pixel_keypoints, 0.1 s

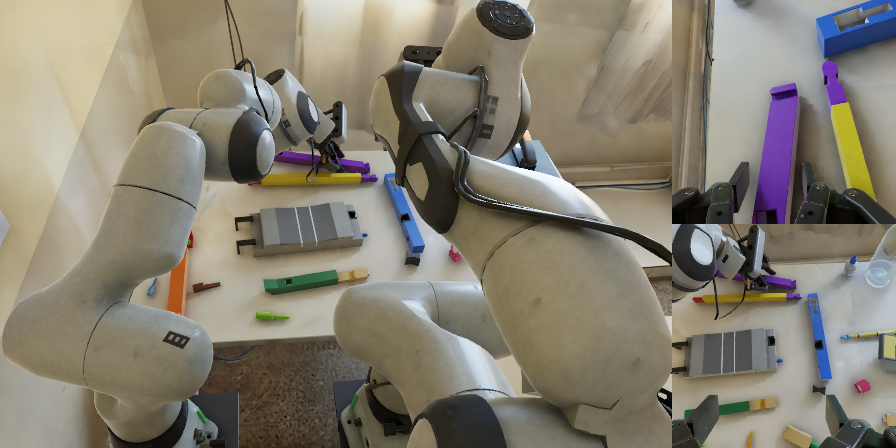R 133 -140 867, -15 26 96, 99 -1 15, 88. L 12 -177 1380, 45 48 75, -3 85 -53, 49. Camera 922, 7 -67 -74

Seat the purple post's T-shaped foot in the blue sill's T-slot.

L483370500503424498503393502
